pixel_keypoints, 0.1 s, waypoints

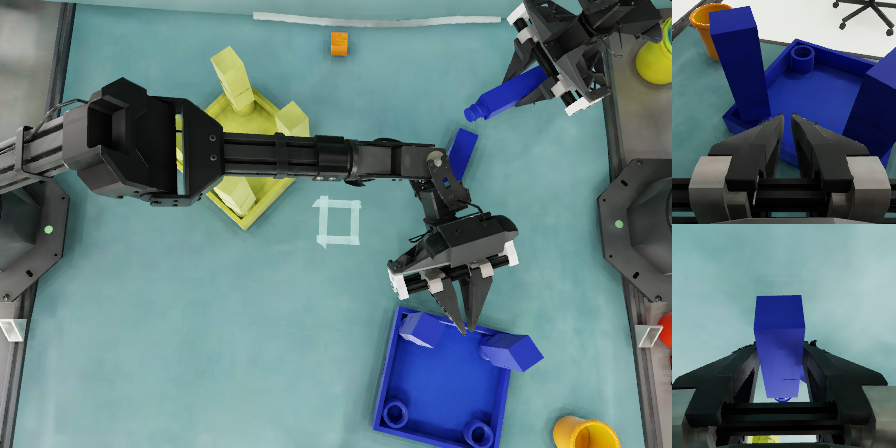R 253 -187 657, -30 32 90, 46 87 -15, 30. L 163 123 594, 27 95 18, -96 28 -5, 5. Camera 668, 1 -21 -98

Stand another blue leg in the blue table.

R745197452669272459685304465 L602515529615648529629641530
